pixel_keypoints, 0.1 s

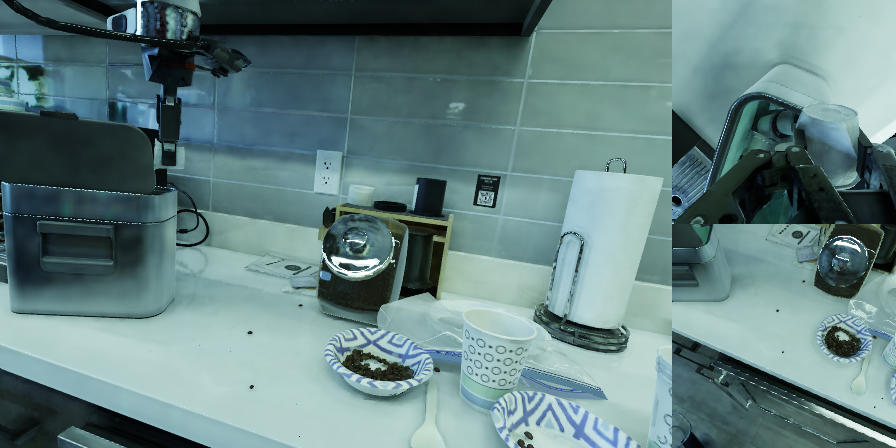R -278 -112 589, -15 94 30, 44 34 -84, 36. Camera 300, 10 -98 -18

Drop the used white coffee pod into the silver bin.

R289274502296389477300391536
